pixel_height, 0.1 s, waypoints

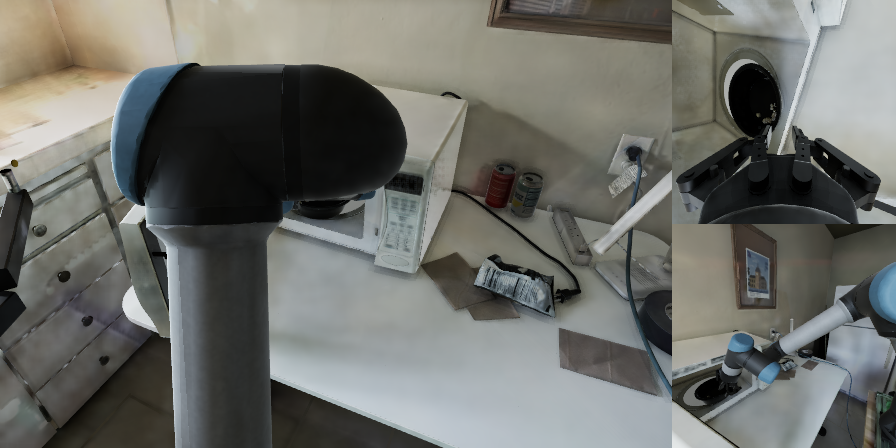R -92 569 865, 9 88 47, -14 48 -87, 34. Camera 728, 0 60 80, 100 -1 0

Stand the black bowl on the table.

R309203134506505501501
